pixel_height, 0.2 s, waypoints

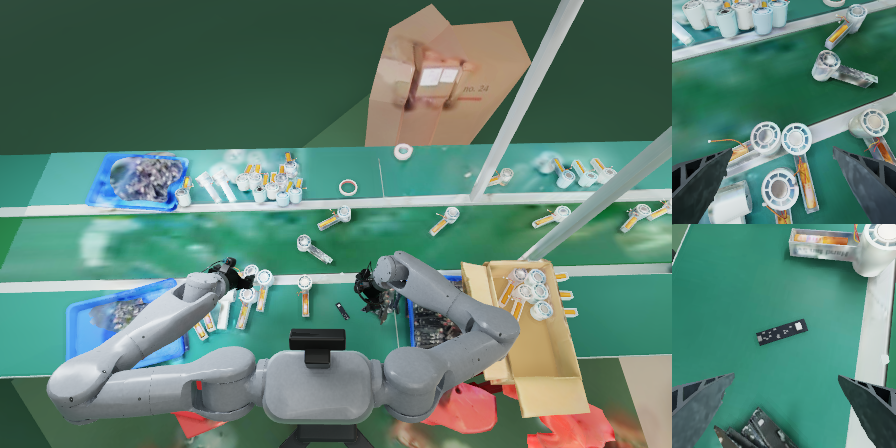R 90 1246 398, -39 92 -7, -24 -3 97, 78. L -305 1142 448, 20 80 56, 95 -2 -32, 78. Camera 1347, 1 87 49, 100 -1 0

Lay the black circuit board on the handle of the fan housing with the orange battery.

R349301081498469497500
